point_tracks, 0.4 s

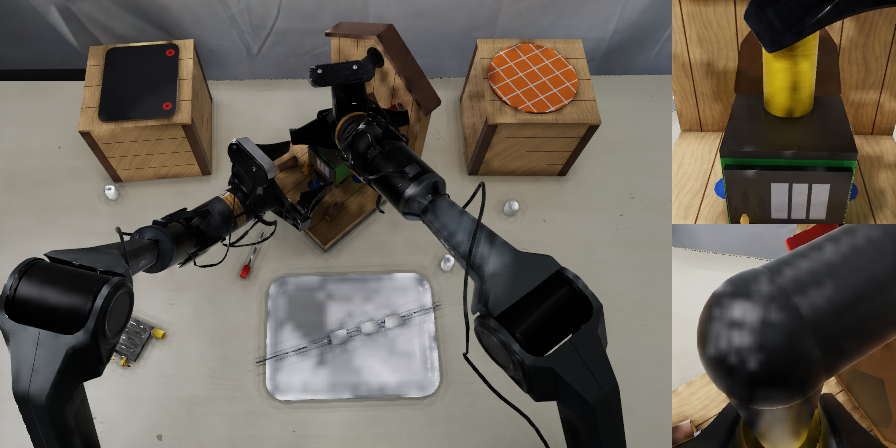R 7 -157 832, -15 -33 93, 98 -19 9, 28. L -50 -86 865, 71 -47 52, 67 66 -33, 91. Camera 852, -1 -45 -89
0: (355.5, 133.4, 0.720)
1: (325.2, 121.5, 0.830)
2: (356.7, 115.9, 0.834)
10: (241.7, 203.3, 0.802)
11: (327.9, 191.6, 0.846)
12: (280.9, 146.4, 0.883)

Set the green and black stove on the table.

0: (356.6, 113.9, 0.682)
1: (327.5, 103.6, 0.792)
2: (354.8, 98.8, 0.796)
10: (266.5, 190.9, 0.825)
11: (348.7, 179.6, 0.871)
12: (301.6, 137.1, 0.908)
